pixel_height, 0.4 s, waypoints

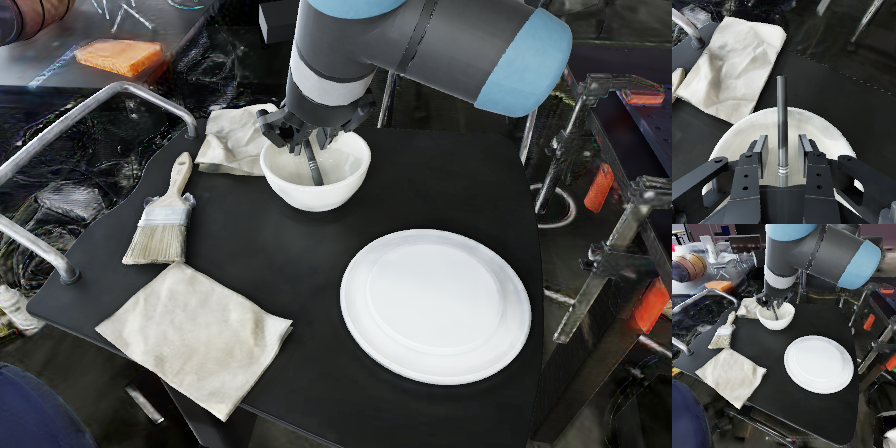R -37 322 479, -19 84 51, 93 0 36, 28. Camera 393, -1 70 72, 100 1 0

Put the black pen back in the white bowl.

R311131089500500500501
